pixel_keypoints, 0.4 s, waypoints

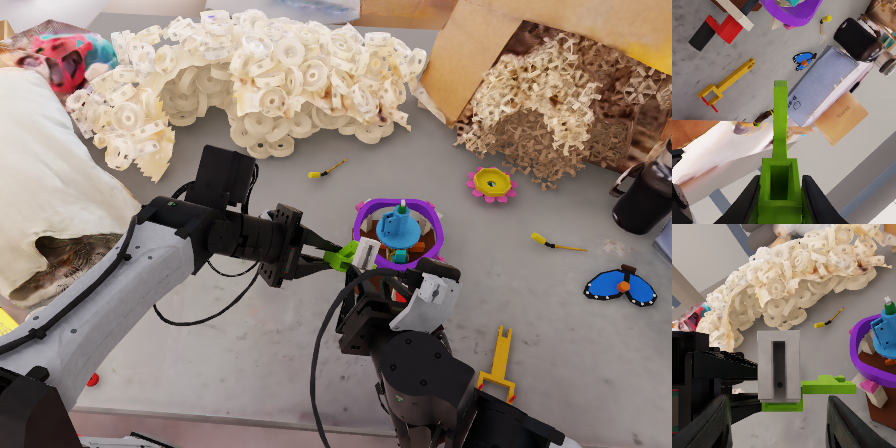R 42 68 553, -23 -66 71, 85 22 48, 48. L -6 45 639, 86 22 46, 29 -95 -10, 20. Camera 752, 0 -62 -78

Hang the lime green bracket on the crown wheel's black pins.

R568711497511570491559585497 L416522500498537502494558498
